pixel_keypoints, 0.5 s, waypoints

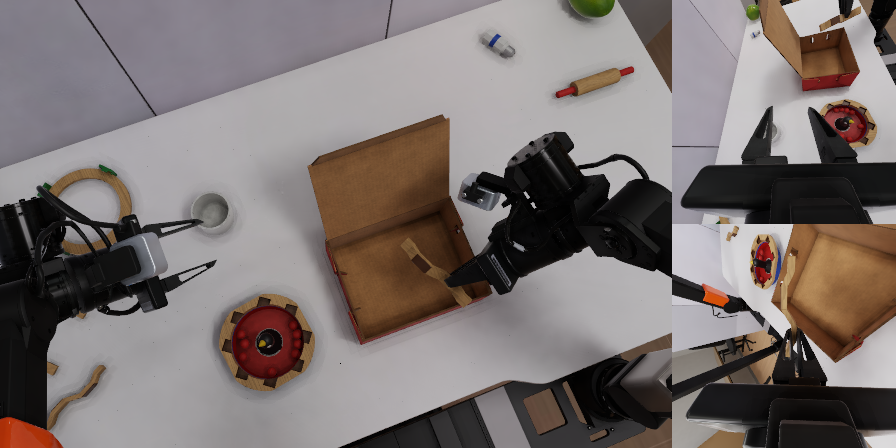R 149 70 715, -68 43 59, 48 -35 80, 6. L -160 25 670, 77 -27 58, 35 94 -2, 45. Camera 843, 0 -26 -97

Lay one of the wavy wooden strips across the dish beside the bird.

R612578489542683449546673447 L334680423427690461434631447
